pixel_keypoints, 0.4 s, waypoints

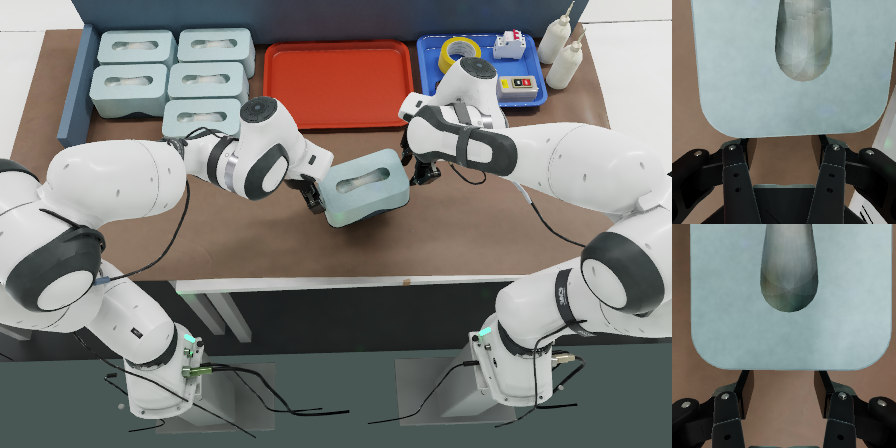R 169 -119 1232, -25 47 84, -32 -86 39, 52. L -44 -54 1222, 27 43 86, 32 80 -50, 51. Camera 1175, 0 -43 -90

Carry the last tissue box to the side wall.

R564384501549452497537410500 L452416484480472486468431487
